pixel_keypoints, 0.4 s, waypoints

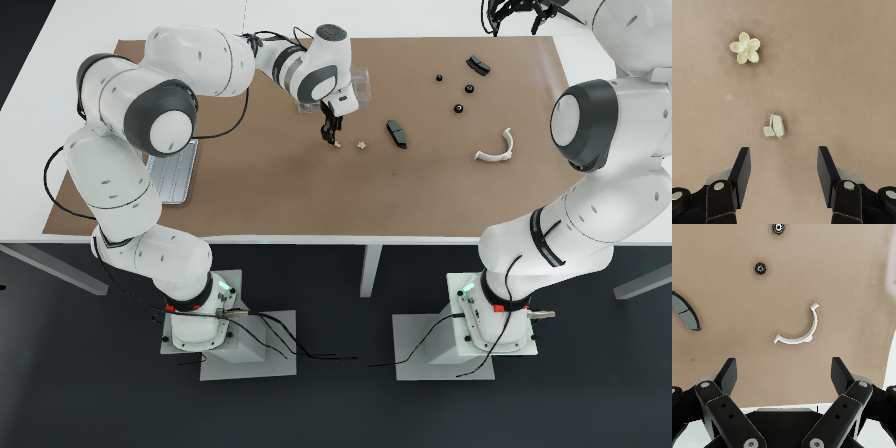R 430 -459 934, 8 49 87, 100 0 -9, 87. L -4 -268 1153, 1 45 89, -36 84 -41, 54. Camera 987, -2 -43 -90

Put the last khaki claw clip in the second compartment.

R694145500652219500701216500 L500324511495381510505351512
